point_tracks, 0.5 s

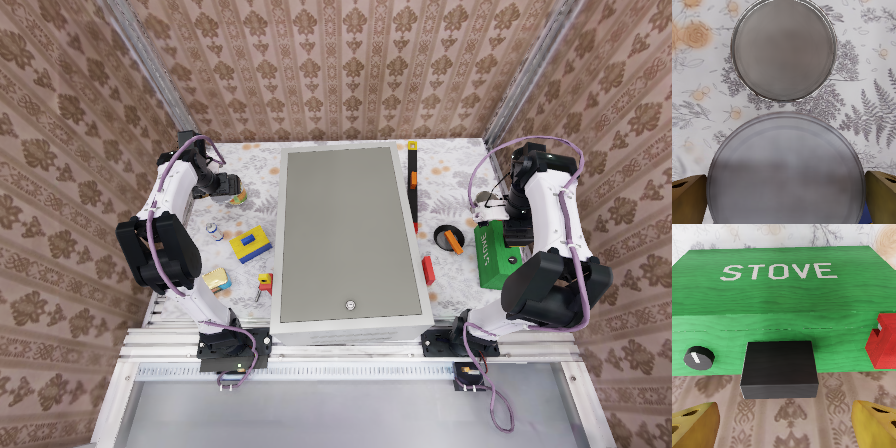R 456 11 739, 33 50 80, 14 -87 48, 66. L -354 -101 885, -2 15 99, 99 -11 4, 76. Camera 845, -3 -50 -87
0: (521.6, 202.2, 0.643)
1: (515.4, 243.1, 0.718)
2: (510.1, 213.9, 0.760)
10: (204.6, 179.4, 0.766)
11: (237.1, 189.6, 0.886)
12: (205.8, 193.0, 0.883)

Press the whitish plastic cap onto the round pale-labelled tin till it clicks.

0: (521.6, 202.2, 0.643)
1: (515.3, 243.2, 0.718)
2: (510.1, 214.1, 0.760)
10: (204.9, 178.3, 0.771)
11: (235.7, 188.1, 0.891)
12: (207.9, 191.5, 0.888)
